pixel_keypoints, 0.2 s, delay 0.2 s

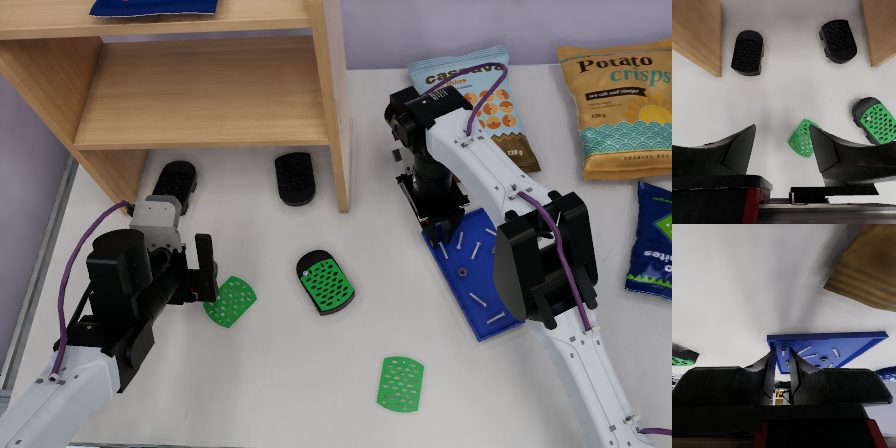R 168 20 919, 12 56 82, 95 -31 8, 19. L -228 61 857, 11 -45 89, 99 4 -10, 83. Camera 852, -8 -46 -88

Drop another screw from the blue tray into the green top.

R604452499589523499615511500 L320629500384562500319558500
